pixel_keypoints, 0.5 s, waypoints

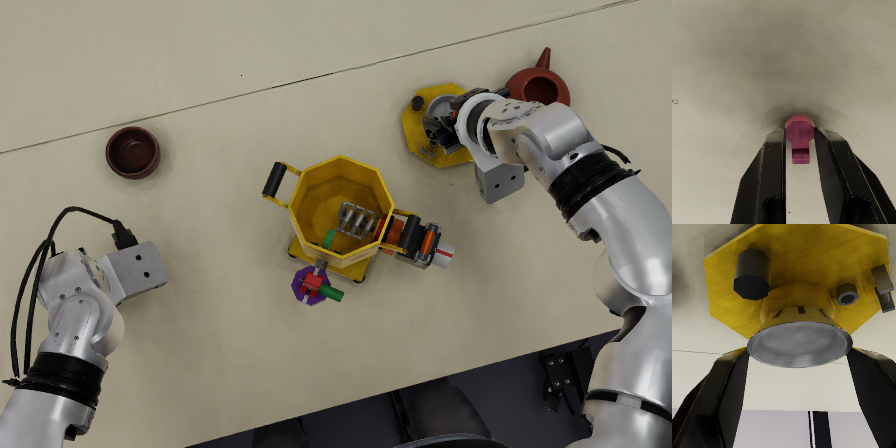R 135 -131 834, -23 -25 94, -89 45 -10, 55. L -273 99 816, -13 25 96, 48 86 -16, 15. Camera 833, 0 -21 -98

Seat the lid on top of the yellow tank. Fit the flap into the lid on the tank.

R631354263611319297576333303 L215608393305607404297582402
